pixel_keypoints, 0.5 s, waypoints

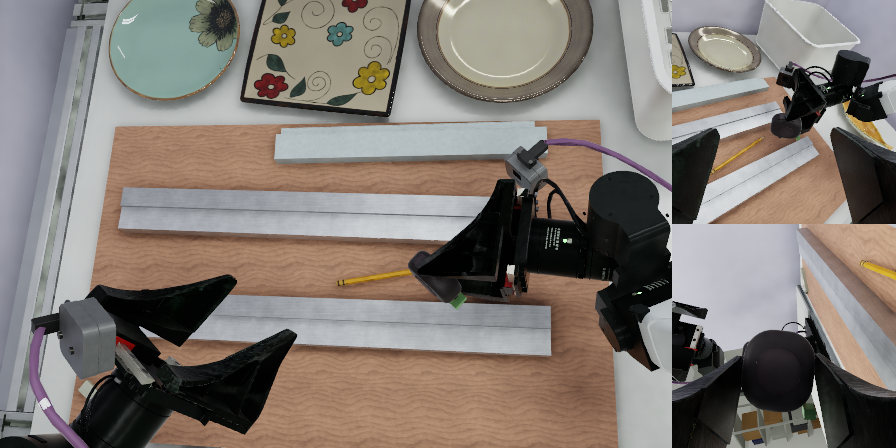R 108 46 716, -93 -10 35, 30 35 89, 55. L -76 72 576, 61 -78 10, 64 41 -65, 89. Camera 841, -15 -28 -95

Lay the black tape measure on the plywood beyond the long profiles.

R760547446643458477640518445 L454662659579603642527501621
